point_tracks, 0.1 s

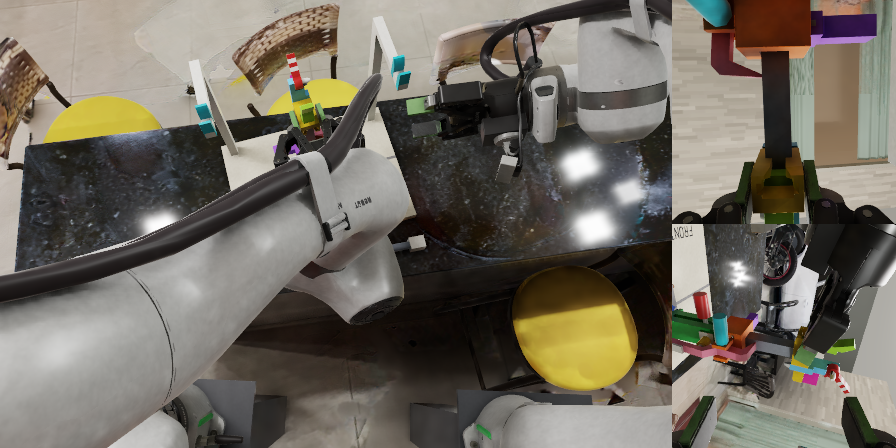R 114 -160 733, -97 12 22, -24 -17 -95, 83. L -45 -166 736, -27 -78 56, -96 28 -6, 31. Camera 917, -1 -32 -95
0: (490.2, 107.5, 0.707)
1: (412.6, 133.0, 0.783)
2: (406.4, 107.5, 0.684)
10: (326.8, 173.2, 0.669)
11: (291.2, 121.9, 0.734)
12: (322.8, 113.1, 0.738)

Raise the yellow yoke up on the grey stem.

0: (490.2, 107.5, 0.707)
1: (412.7, 133.1, 0.783)
2: (406.4, 107.5, 0.684)
10: (326.8, 165.1, 0.650)
11: (300.8, 108.7, 0.715)
12: (313.6, 105.4, 0.716)
